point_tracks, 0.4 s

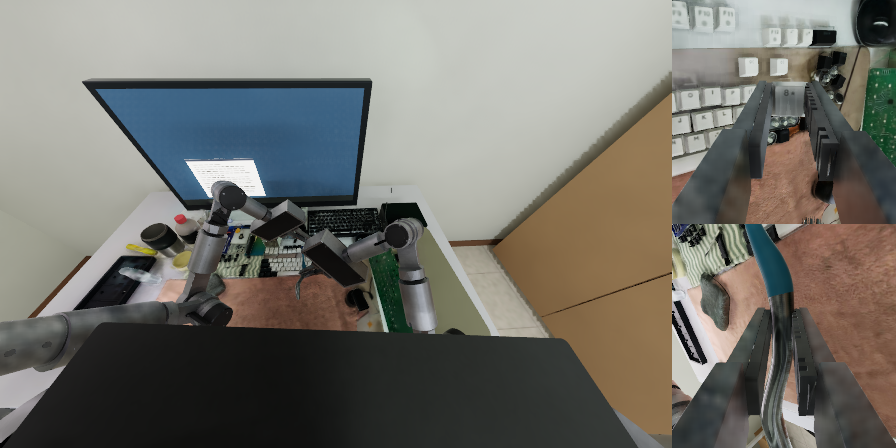R -92 144 550, -69 40 61, 67 66 33, 10. L -108 54 681, 55 44 71, 83 -41 -39, 16. Base. Head 0 50. Camera 666, 1 -66 -75
0: (332.4, 262.0, 0.477)
1: (300.8, 270.3, 0.545)
2: (308.4, 276.2, 0.555)
10: (281.2, 224.4, 0.596)
11: (310.1, 236.9, 0.674)
12: (302.5, 240.7, 0.688)
base: (0.000, 0.000, 0.000)
head: (0.000, 0.871)

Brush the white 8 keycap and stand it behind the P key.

0: (337.4, 278.2, 0.449)
1: (304.9, 285.9, 0.518)
2: (310.1, 289.8, 0.525)
10: (292.3, 226.3, 0.609)
11: (308.8, 242.8, 0.704)
12: (303.8, 243.9, 0.707)
